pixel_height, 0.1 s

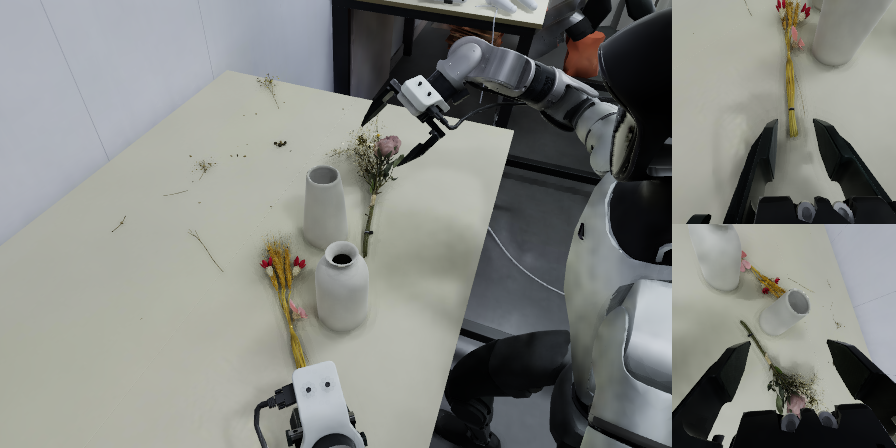R 78 424 621, -71 66 -24, -64 -46 62, 82. L -26 562 252, -22 62 75, 96 0 28, 37. Camera 606, 0 70 71, 100 0 0

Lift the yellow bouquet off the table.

R385142182500500500500 L314405037500499500499
